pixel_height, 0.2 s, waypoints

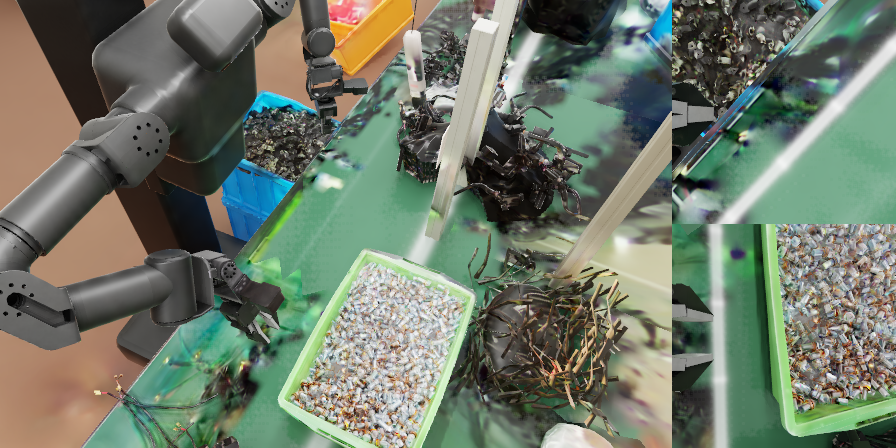R -145 1001 482, 39 90 -18, -50 5 -87, 29. L -32 1109 1224, 0 100 -1, 24 -1 -97, 0. Camera 1133, 0 79 61, 100 0 0

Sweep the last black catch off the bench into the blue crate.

R267331133500500500499 L326125037500500500500
